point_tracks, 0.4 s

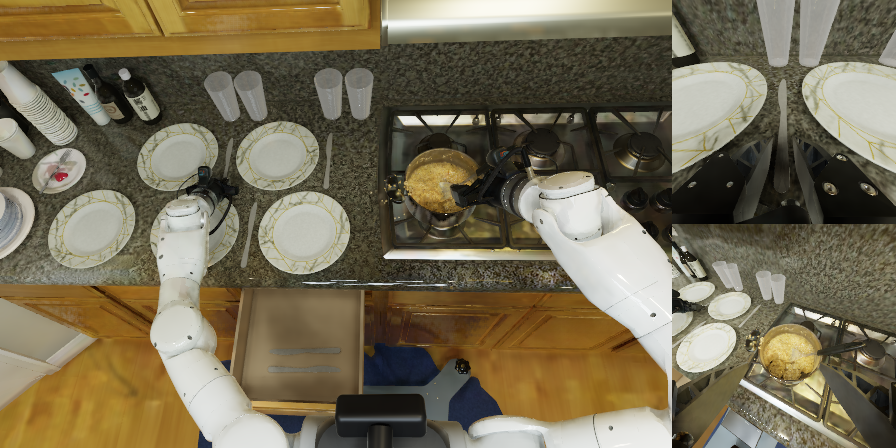R 289 -94 966, -22 -25 94, 92 -37 11, 84. L -338 -139 1385, 8 -45 89, 100 0 -9, 24. Camera 1144, -8 -46 -88
0: (506.7, 189.4, 0.852)
1: (452.2, 188.4, 0.960)
2: (496.0, 170.4, 0.971)
10: (210.8, 193.4, 1.278)
11: (230.8, 177.8, 1.383)
12: (216.4, 177.9, 1.387)

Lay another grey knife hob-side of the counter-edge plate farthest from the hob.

0: (506.7, 189.4, 0.852)
1: (452.1, 188.3, 0.960)
2: (496.0, 170.4, 0.971)
10: (205.7, 192.4, 1.232)
11: (230.3, 176.7, 1.336)
12: (210.4, 176.3, 1.342)
